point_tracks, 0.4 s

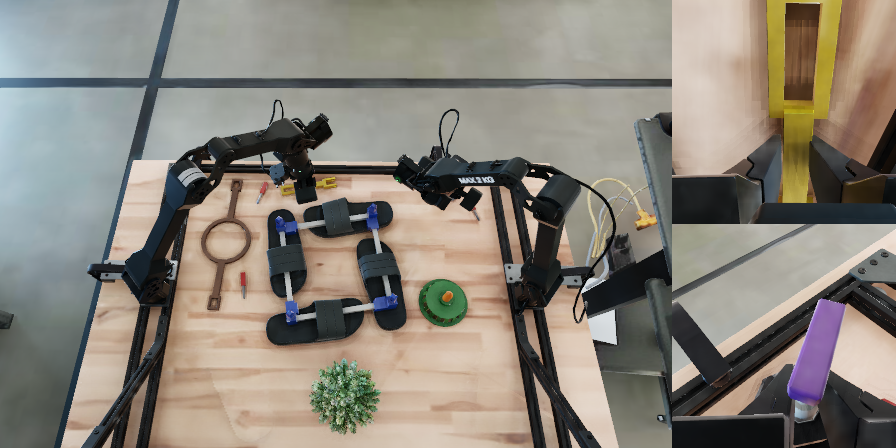R 320 -123 1152, 51 -28 81, 76 59 -28, 10. L -80 -108 1200, 12 40 91, -20 -89 42, 14. Camera 1054, 0 -43 -90
0: (441.1, 187.3, 1.054)
1: (450.4, 175.1, 1.156)
2: (459.7, 181.3, 1.148)
10: (298.9, 162.6, 1.091)
11: (306.5, 180.4, 1.207)
12: (308.5, 190.6, 1.193)

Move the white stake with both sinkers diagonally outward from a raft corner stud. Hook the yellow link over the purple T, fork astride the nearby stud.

0: (441.6, 186.0, 1.048)
1: (452.5, 174.7, 1.149)
2: (458.7, 178.9, 1.143)
10: (299.8, 161.8, 1.085)
11: (307.9, 181.8, 1.198)
12: (309.1, 187.9, 1.189)
